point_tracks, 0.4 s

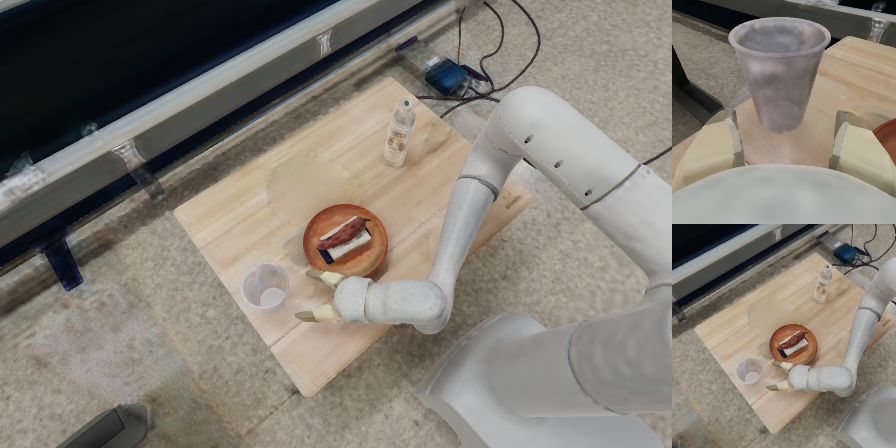R -70 160 844, -93 1 38, 17 -88 44, 89. Camera 900, 0 -45 -89
0: (355.6, 299.7, 0.799)
1: (299.2, 320.3, 0.820)
2: (309.6, 273.0, 0.868)

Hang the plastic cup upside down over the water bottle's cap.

0: (347.5, 299.3, 0.809)
1: (292.0, 319.5, 0.831)
2: (302.6, 273.1, 0.879)
